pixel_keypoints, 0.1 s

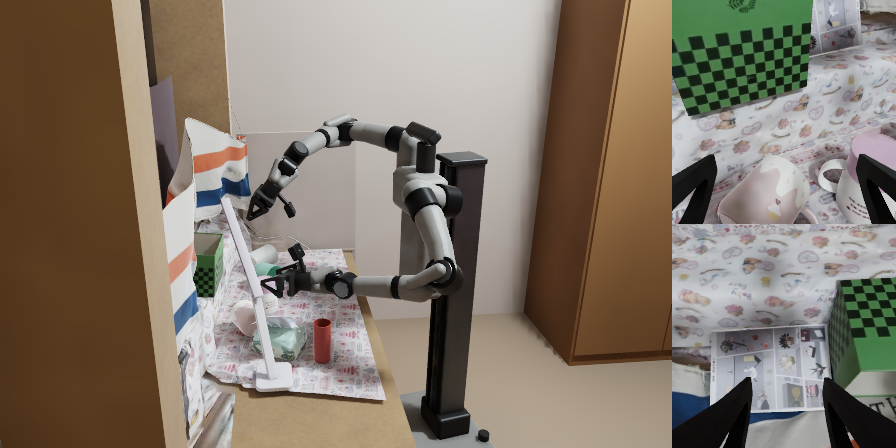R -270 -29 1884, -61 74 28, -2 33 -94, 44. L -190 159 1756, -92 -6 40, 40 -27 88, 89. Base. Camera 930, 0 -94 -34

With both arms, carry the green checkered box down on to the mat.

R438444500417481502414492498 L472586500446570502426591498 B510501503
